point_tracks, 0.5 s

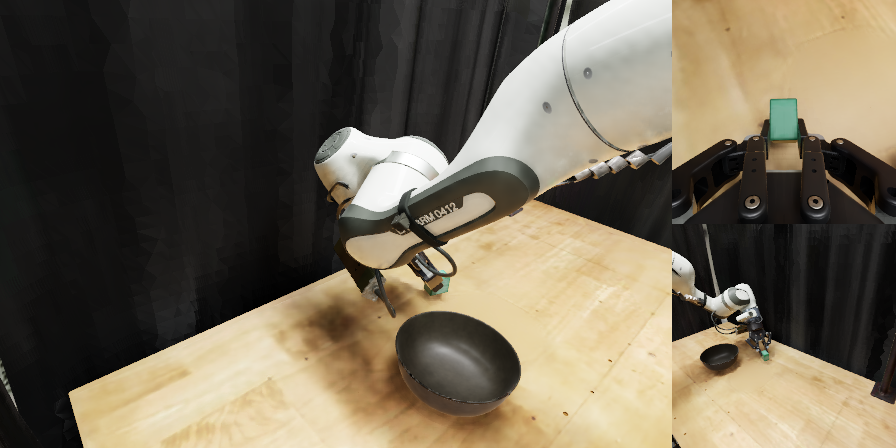R 178 105 757, 54 62 57, 32 47 -82, 28. Camera 484, 5 -88 -47
0: (402.9, 241.8, 0.689)
1: (425.1, 273.0, 0.777)
2: (438.4, 288.4, 0.737)

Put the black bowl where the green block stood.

0: (402.6, 234.6, 0.682)
1: (418.8, 264.5, 0.784)
2: (442.4, 290.7, 0.712)
